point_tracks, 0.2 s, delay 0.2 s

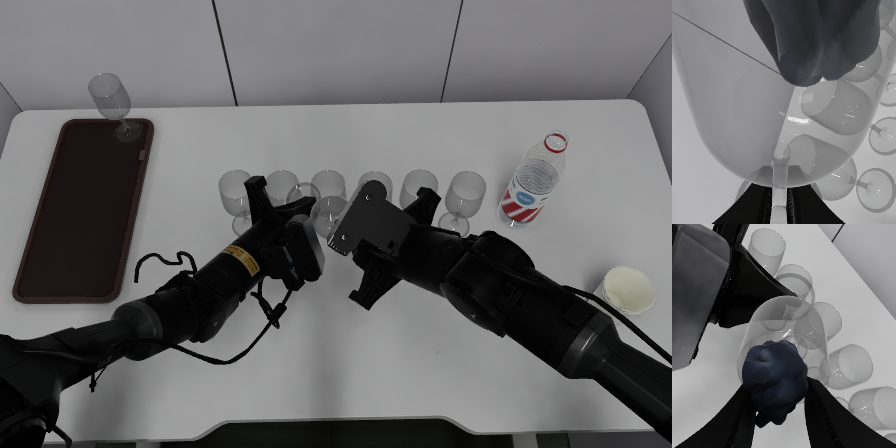R 31 14 679, -44 -15 89, 56 -82 14, 25. L -38 -21 777, 55 -53 65, 28 85 45, 7. Camera 866, 0 -47 -88
0: (420.5, 255.9, 0.573)
1: (352.1, 251.6, 0.676)
2: (373.3, 219.9, 0.682)
10: (250.9, 258.6, 0.699)
11: (311.1, 216.7, 0.784)
12: (305.1, 199.4, 0.771)

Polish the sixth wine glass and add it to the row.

0: (421.0, 256.2, 0.573)
1: (357.0, 242.0, 0.677)
2: (369.7, 232.0, 0.683)
10: (250.6, 257.5, 0.699)
11: (309.6, 212.6, 0.781)
12: (304.9, 199.8, 0.772)
